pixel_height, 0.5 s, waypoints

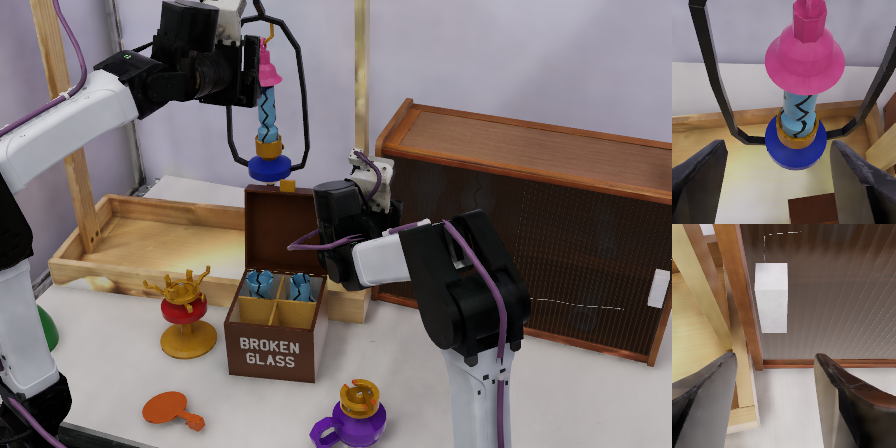R 65 700 1014, 36 25 90, 93 0 -37, 45. L -151 478 1093, 26 26 93, 96 1 -28, 58. Camera 884, 0 55 83, 100 0 0

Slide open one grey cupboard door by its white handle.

R378236184500500500499 L259069428509481497499
